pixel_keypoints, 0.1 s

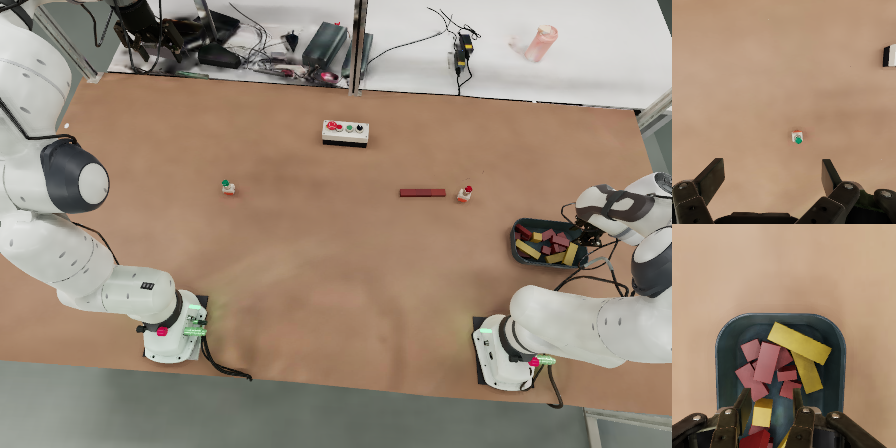R 782 36 1144, 0 39 92, -8 92 -38, 42. L -456 -434 929, 6 40 92, 99 7 -10, 88. Camera 1178, 2 -39 -92

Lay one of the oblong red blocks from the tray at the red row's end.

R760497545736504542734531540
